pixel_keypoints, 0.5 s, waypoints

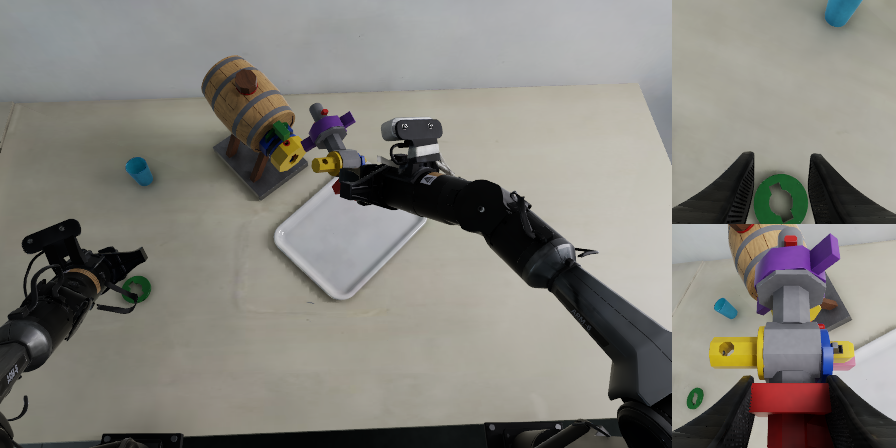R 34 -71 702, -62 -26 74, 78 -14 60, 42. L -382 62 806, -18 -20 96, 92 -38 10, 34. Camera 857, 0 -44 -90

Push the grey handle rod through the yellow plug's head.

R596426506524387505546398498 L212593506254574512218599501
